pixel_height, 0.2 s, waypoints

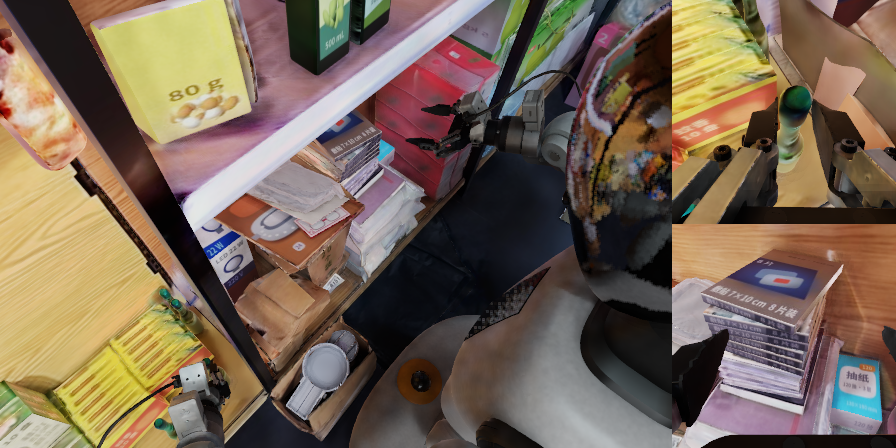R 165 663 655, -87 28 41, 42 -1 91, 92. L -270 924 227, -23 67 71, 95 0 31, 20. Camera 1118, 0 85 53, 100 0 0

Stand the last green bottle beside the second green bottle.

L207371191500497500480
